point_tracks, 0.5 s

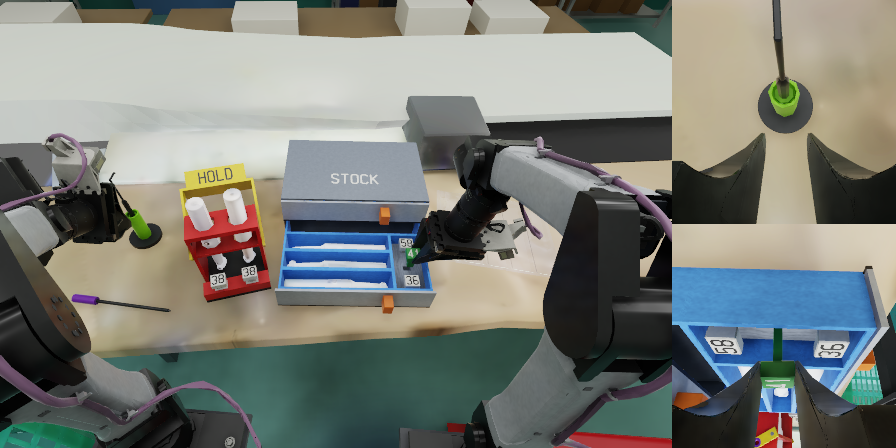R 158 57 658, -19 59 79, -1 80 -60, 23. L -415 -5 665, 2 -28 96, 100 5 0, 31. Camera 628, 2 -64 -77
0: (447.9, 215.2, 0.563)
1: (418.4, 244.5, 0.670)
2: (421.5, 264.1, 0.645)
10: (70.2, 242.4, 0.550)
11: (130.7, 221.9, 0.665)
12: (103.8, 220.5, 0.665)

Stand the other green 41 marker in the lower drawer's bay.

0: (445.7, 214.9, 0.565)
1: (417.1, 249.1, 0.666)
2: (418.4, 258.1, 0.654)
10: (70.1, 242.3, 0.550)
11: (130.8, 221.8, 0.665)
12: (103.7, 220.3, 0.665)
